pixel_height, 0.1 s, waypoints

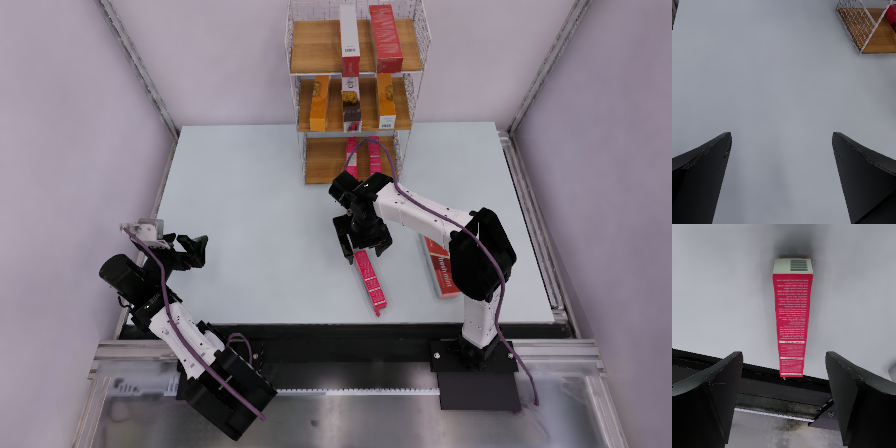R 56 852 409, -7 99 7, 95 5 30, 70. L -372 776 419, 16 16 97, 98 -12 -14, 84. Camera 947, -1 86 50, 100 2 0

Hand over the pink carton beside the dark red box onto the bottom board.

R370263090490498490499 L187237171500500500501
